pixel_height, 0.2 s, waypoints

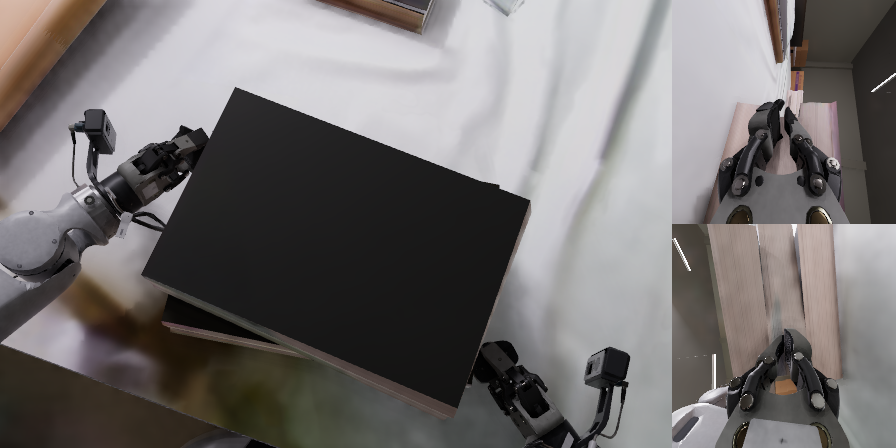R 188 780 44, -51 14 85, 8 99 -12, 0. L -185 781 324, 73 14 67, 11 -99 9, 0. Camera 877, 0 97 25, 100 0 0

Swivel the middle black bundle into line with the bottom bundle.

R478358105501499502500 L210135107501505498500
